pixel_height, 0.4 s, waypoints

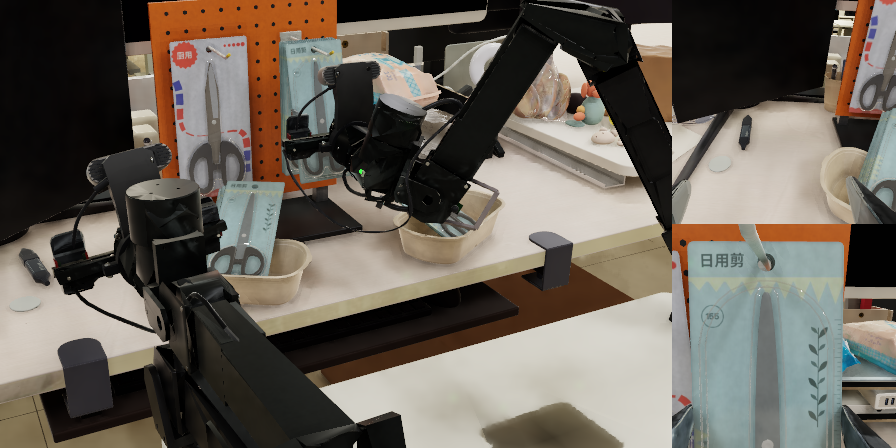R -18 325 1122, -39 -17 90, 92 -1 40, 79. L -221 362 819, -45 7 89, 88 -9 46, 89. Camera 517, 0 40 92, 100 0 0

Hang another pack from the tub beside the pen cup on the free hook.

R322113192501499500510 L125228155
